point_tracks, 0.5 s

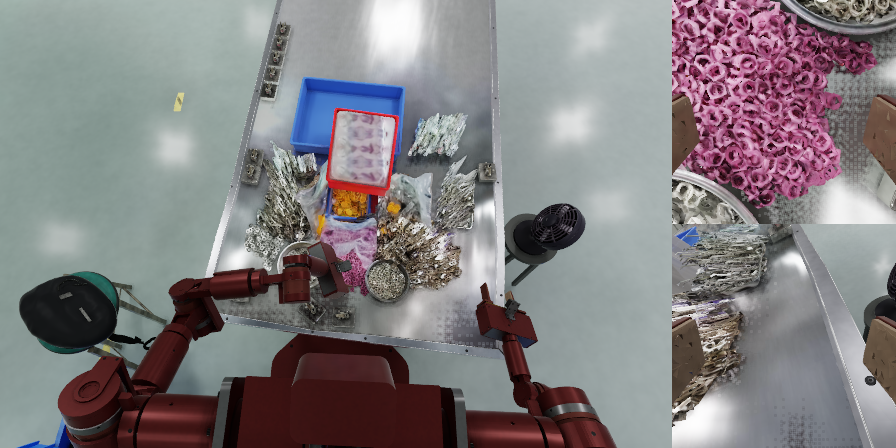R 448 191 1089, 6 -69 72, 93 31 22, 74. L 20 146 1131, 39 22 89, 33 87 -36, 74. Camera 1167, -1 -37 -93
0: (507.4, 330.9, 1.003)
1: (482.4, 288.0, 1.079)
2: (510.6, 297.1, 1.099)
10: (325.5, 269.7, 1.024)
11: (348.4, 289.7, 1.114)
12: (337.6, 259.8, 1.148)

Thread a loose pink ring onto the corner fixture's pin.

0: (508.2, 330.5, 1.001)
1: (483.1, 287.5, 1.077)
2: (511.3, 296.6, 1.097)
10: (325.0, 269.2, 1.024)
11: (345.4, 282.5, 1.122)
12: (339.4, 265.7, 1.141)
